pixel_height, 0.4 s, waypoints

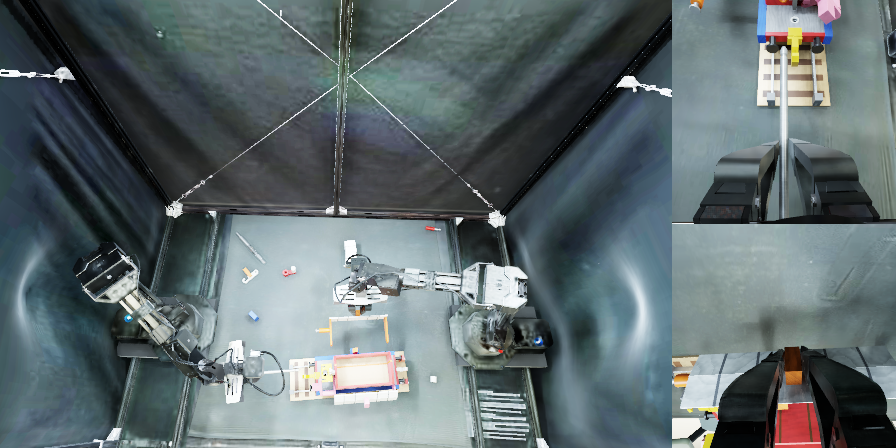R 92 1124 272, -1 98 -19, 100 2 3, 12. L -186 1134 101, 57 82 3, 7 -2 -100, 7. Camera 1235, 2 89 45, 100 -2 0

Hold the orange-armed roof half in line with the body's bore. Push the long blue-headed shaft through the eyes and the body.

R358320103497498498488 L260373101500500500493
